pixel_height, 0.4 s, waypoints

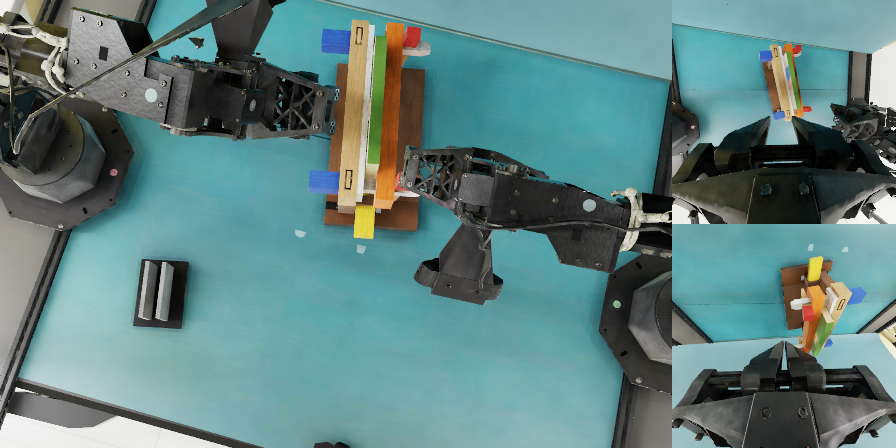R 144 747 245, -3 91 42, -98 -11 16, 0. L -50 647 289, 34 86 37, 93 -25 -27, 35. Camera 979, 0 97 23, 100 0 0

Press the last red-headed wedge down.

R508164226474516502500 L224111319508523478501
